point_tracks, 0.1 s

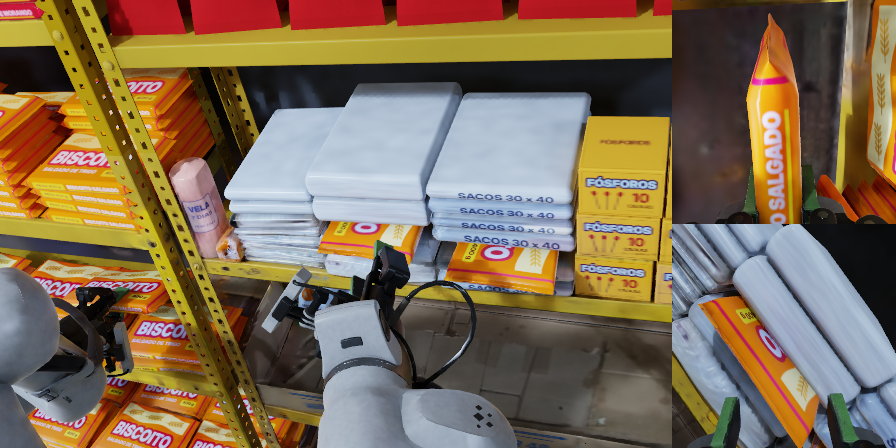R 43 53 931, 5 -54 84, 44 -74 -51, 57. L -374 133 1334, 38 -41 83, 12 91 39, 25. Camera 1042, -20 -76 -62
0: (369.9, 332.1, 0.831)
1: (357.1, 289.2, 0.951)
2: (386.6, 244.4, 0.912)
10: (76.9, 336.5, 1.234)
11: (125.0, 311.2, 1.343)
12: (119.2, 288.9, 1.326)

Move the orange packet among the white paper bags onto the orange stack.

0: (370.0, 331.9, 0.831)
1: (357.2, 289.0, 0.951)
2: (386.5, 244.2, 0.912)
10: (89.8, 324.5, 1.258)
11: (134.4, 294.8, 1.362)
12: (131.9, 284.7, 1.354)
